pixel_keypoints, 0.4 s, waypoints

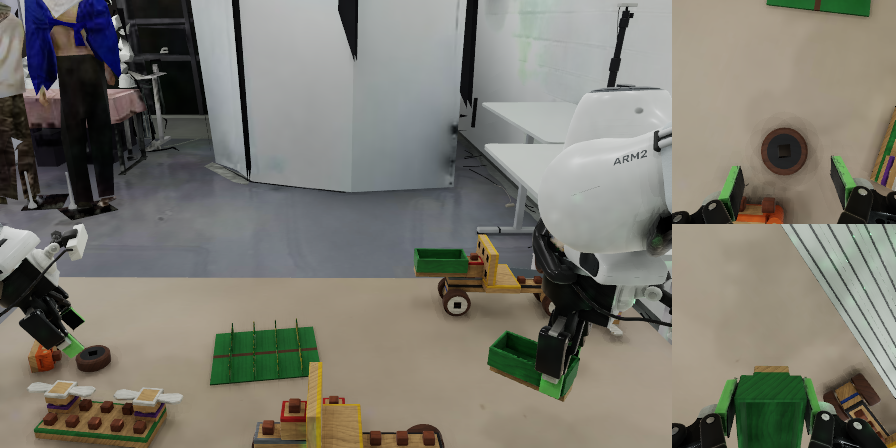R 273 187 637, 0 93 37, -64 28 -72, 53. L -412 184 831, 45 74 50, 40 33 -86, 76. Camera 528, 0 -93 -36

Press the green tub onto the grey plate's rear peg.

R629546444621674430616697466 L189595500244694503246650498
